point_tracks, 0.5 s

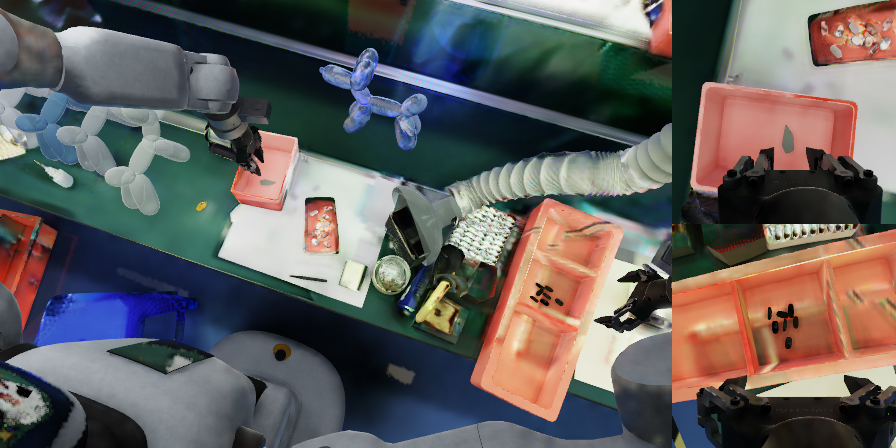R 543 154 811, -8 27 96, 63 -73 25, 100. L -183 -138 975, 13 35 93, -11 94 -34, 35. Camera 966, 0 -33 -94
0: (656.0, 294.9, 0.696)
1: (591.8, 324.4, 0.796)
2: (619.5, 277.8, 0.826)
10: (243.3, 140.1, 0.864)
11: (258.6, 177.3, 0.966)
12: (262.5, 157.0, 0.984)

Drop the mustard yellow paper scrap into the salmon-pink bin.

0: (655.9, 294.7, 0.696)
1: (591.6, 324.6, 0.796)
2: (619.6, 277.4, 0.827)
10: (240.4, 132.7, 0.836)
11: (256.5, 172.0, 0.937)
12: (260.7, 150.7, 0.957)
